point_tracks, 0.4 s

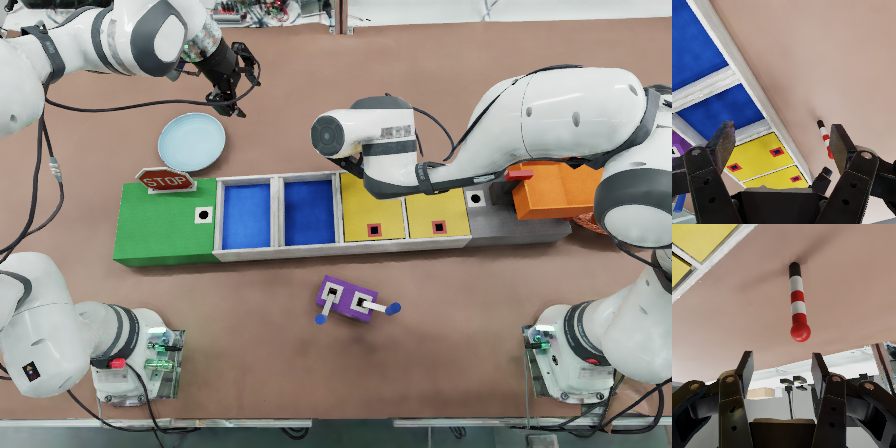R 108 -245 992, 35 -28 89, -84 -51 17, 54. L -192 -277 887, 30 32 90, 33 -92 21, 75. Camera 1036, -2 -34 -94
0: (365.7, 129.1, 0.885)
1: (392.5, 132.7, 0.986)
2: (366.7, 118.8, 0.998)
10: (219.8, 62.7, 0.779)
11: (258.0, 81.4, 0.897)
12: (241.7, 117.9, 0.877)

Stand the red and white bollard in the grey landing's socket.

0: (357.6, 142.3, 0.942)
1: (384.6, 140.8, 1.039)
2: (359.1, 129.3, 1.053)
10: (189.2, 63.3, 0.751)
11: (233.6, 84.2, 0.868)
12: (211.8, 120.6, 0.849)
